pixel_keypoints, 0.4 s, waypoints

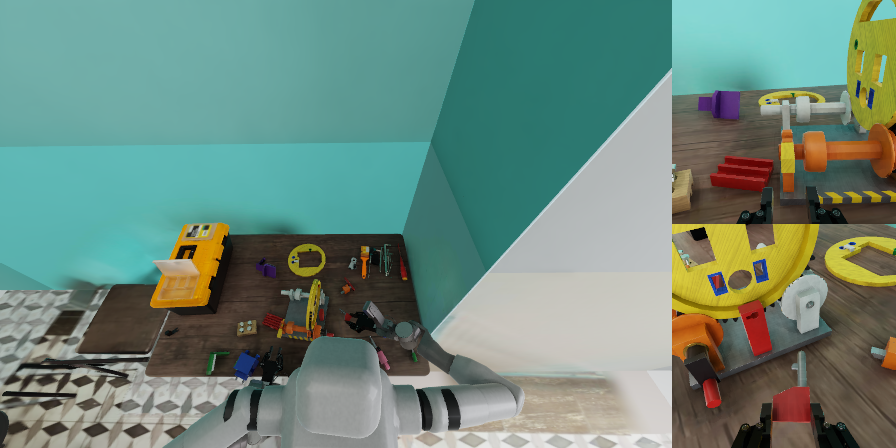R 64 416 1109, -78 1 62, 50 -59 63, 31. L -246 512 1027, 13 -77 63, 99 9 -10, 27. Camera 1192, -1 -64 -77

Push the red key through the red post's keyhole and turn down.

R528634495507643504507635486 L431739500447689499433687501
